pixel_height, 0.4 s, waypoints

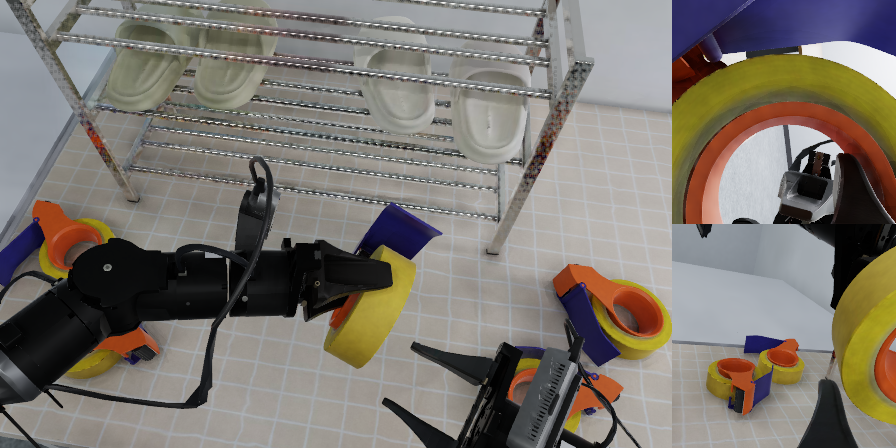R 69 488 144, -87 -5 50, 49 -25 83, 51. L 31 427 217, 97 20 12, 22 -96 -17, 32. Camera 768, 0 84 55, 100 0 0

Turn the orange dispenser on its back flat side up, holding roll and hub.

R365354286499500503499 L370272359502499495468
